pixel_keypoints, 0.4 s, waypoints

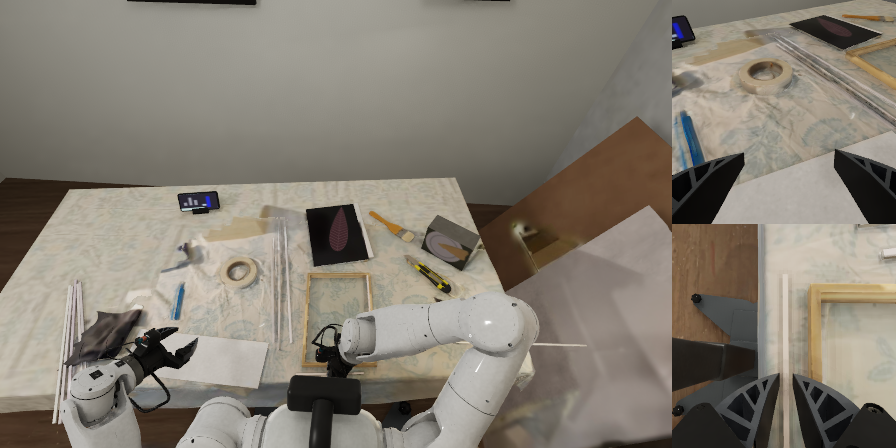R -11 426 982, -34 62 71, -1 -75 66, 12. L -427 316 954, 35 -19 92, 90 33 -27, 80. Camera 1056, 0 -65 -76

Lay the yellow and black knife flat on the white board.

R519679484503721473502685498
